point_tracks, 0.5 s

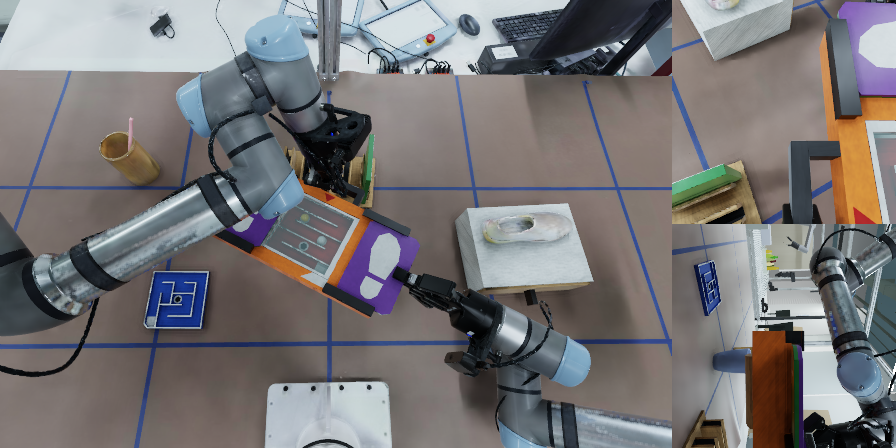R 116 94 606, -88 -45 15, 3 -37 -93, 11. L 4 -81 694, 28 54 79, -46 80 -38, 15. Camera 820, 2 -35 -94
0: (462.2, 308.1, 0.588)
1: (398.3, 277.7, 0.621)
2: (401.7, 273.8, 0.592)
10: (319.0, 142.3, 0.599)
11: (333.7, 191.5, 0.687)
12: (341.6, 178.6, 0.700)

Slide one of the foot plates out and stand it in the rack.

0: (469.1, 311.9, 0.586)
1: (405.2, 280.6, 0.614)
2: (407.7, 278.1, 0.595)
10: (319.1, 142.5, 0.599)
11: (335.5, 188.9, 0.690)
12: (340.0, 181.6, 0.697)
